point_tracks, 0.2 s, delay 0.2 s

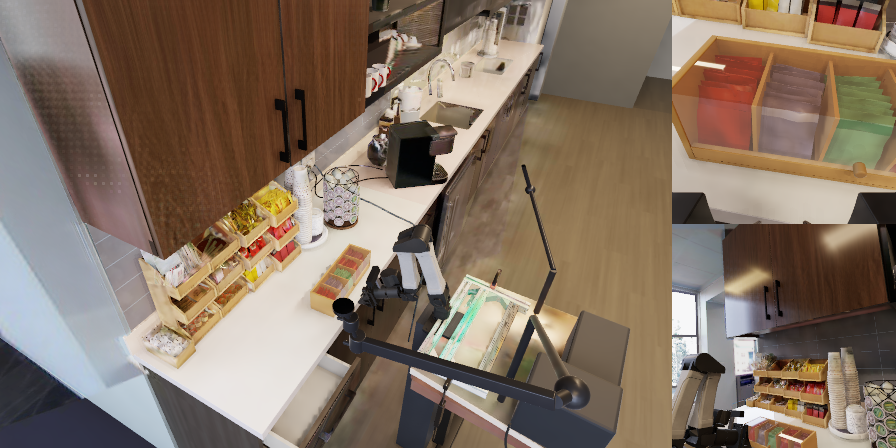R 107 314 1798, -83 11 54, 37 -62 69, 30. Camera 1369, 0 -80 -60
0: (387.7, 299.0, 1.732)
1: (359.8, 304.1, 1.780)
2: (363.8, 295.1, 1.815)

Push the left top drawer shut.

0: (384.0, 307.6, 1.686)
1: (355.4, 312.5, 1.733)
2: (358.4, 301.6, 1.762)
